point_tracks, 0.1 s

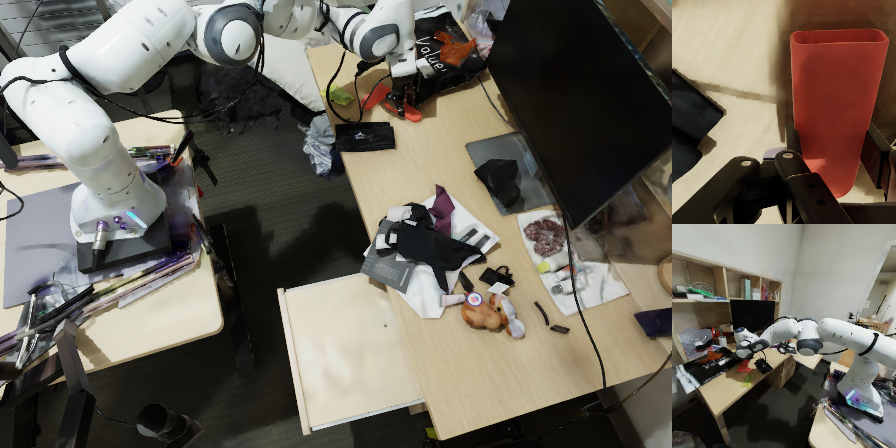R 212 -350 1304, 20 59 78, 66 -67 33, 40. Camera 1024, 0 -45 -89
0: (402.6, 74.3, 1.210)
1: (399.8, 114.2, 1.294)
2: (411.8, 102.7, 1.314)

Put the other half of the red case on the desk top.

0: (402.2, 73.8, 1.208)
1: (403.5, 110.0, 1.299)
2: (407.5, 106.1, 1.306)
